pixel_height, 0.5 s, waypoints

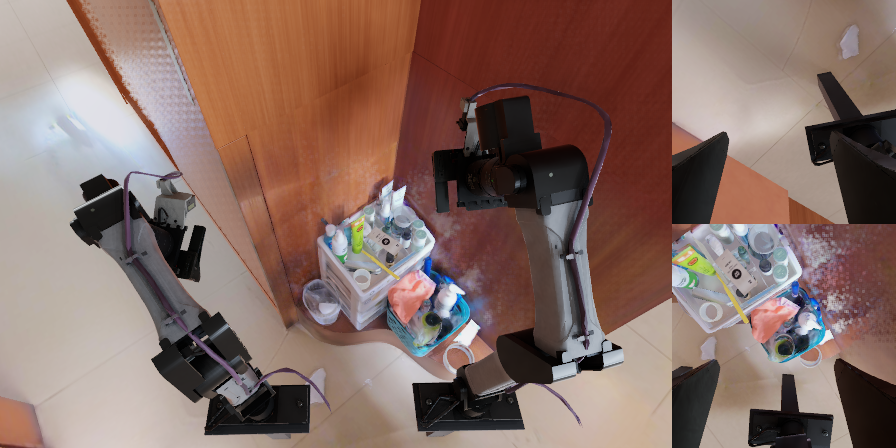R 216 547 428, -6 76 64, 100 0 10, 87. L -329 667 349, 8 94 33, 98 -2 -19, 76. Camera 1160, -2 82 57, 100 2 0

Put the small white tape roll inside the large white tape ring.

R472179673522490503500 L198302451495537503490
